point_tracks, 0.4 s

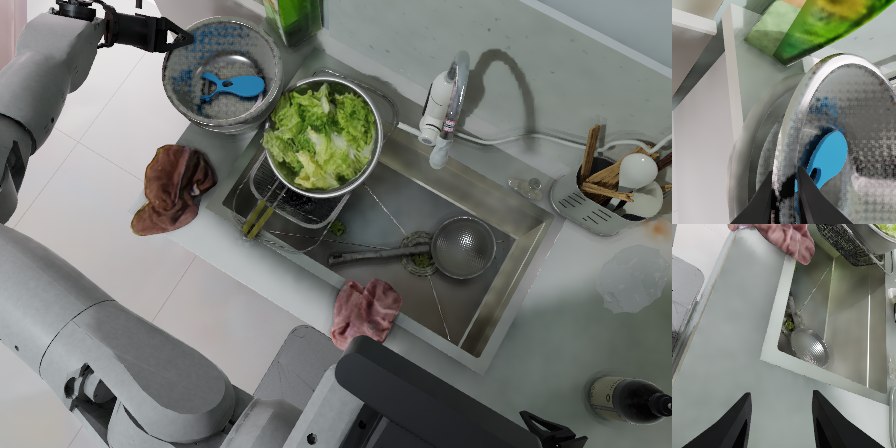R 322 346 1002, -46 -47 75, 25 -88 -40, 37. L -305 -376 1185, 79 -4 61, 58 34 -74, 14. Camera 1202, 0 -23 -97
0: (577.0, 480.5, 0.911)
1: (516.8, 437.2, 1.013)
2: (529.2, 412.2, 0.990)
10: (126.8, 29.7, 1.112)
11: (189.7, 40.2, 1.173)
12: (183.1, 38.4, 1.198)

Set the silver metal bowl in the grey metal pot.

0: (575.7, 478.2, 0.911)
1: (515.3, 435.8, 1.013)
2: (527.6, 410.5, 0.991)
10: (128.5, 32.9, 1.122)
11: (189.4, 43.0, 1.188)
12: (185.6, 41.9, 1.202)
